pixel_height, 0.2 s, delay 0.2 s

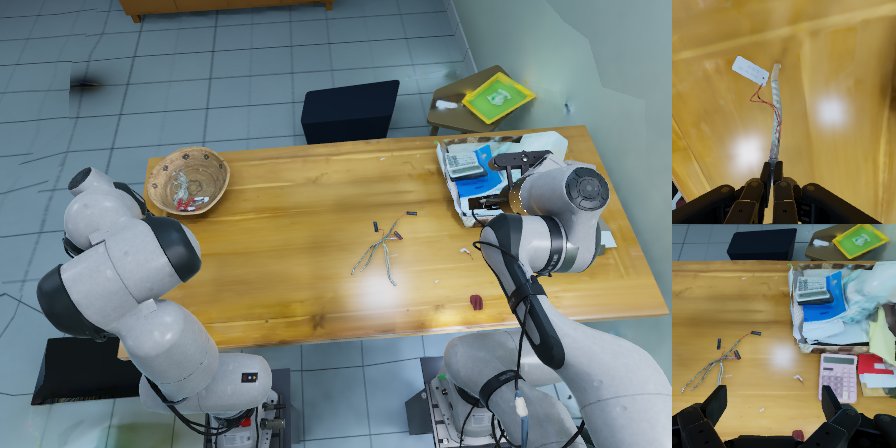R 360 831 509, -4 88 48, 100 1 8, 89. L -495 1078 515, 28 96 -5, 11 2 99, 8. Camera 1227, -2 88 48, 100 2 0

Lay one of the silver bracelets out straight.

L205252115502487507492
